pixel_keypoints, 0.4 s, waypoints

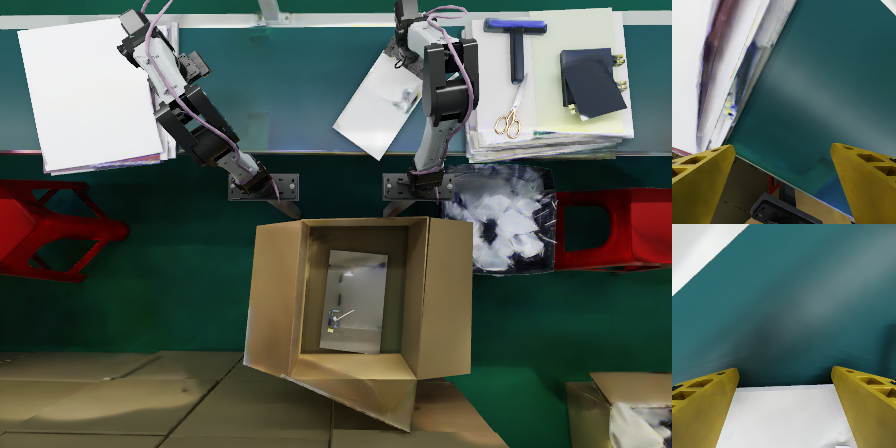R 223 -488 1046, 21 -17 96, 80 59 -7, 92. L -403 -379 940, -8 -7 99, 82 -58 2, 94. Camera 1021, -2 -8 -100

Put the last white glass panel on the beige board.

R561277499548278502576318499 L337266501373272501335310500
